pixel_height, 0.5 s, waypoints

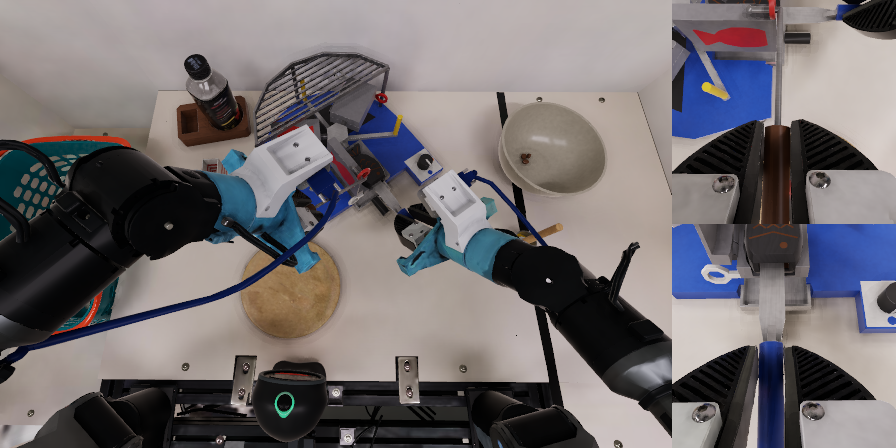R 123 496 166, -38 75 54, 81 0 58, 16. L -40 414 148, 40 87 29, 59 0 -81, 15. Camera 588, 0 95 30, 100 0 0

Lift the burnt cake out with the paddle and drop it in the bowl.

R403208093500501500484 L308211175500500500485
